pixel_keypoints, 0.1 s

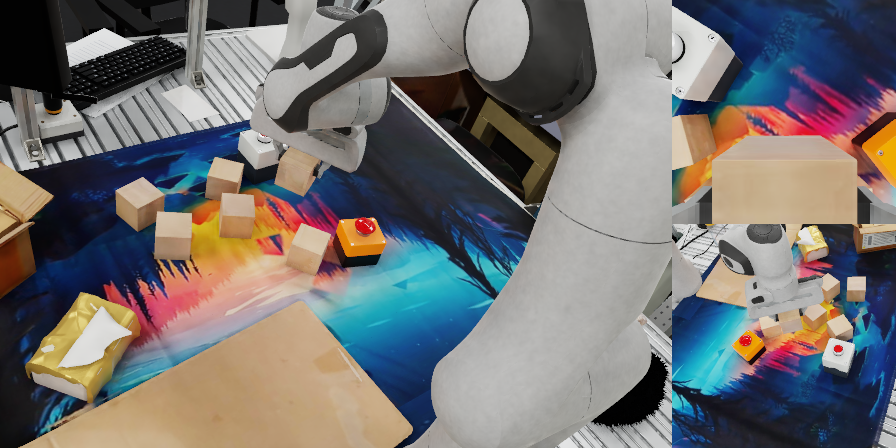R -64 -109 1019, -24 69 69, 91 41 -9, 58. Camera 789, 23 -69 -68

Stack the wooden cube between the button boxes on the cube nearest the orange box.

R495357458461430460498452462
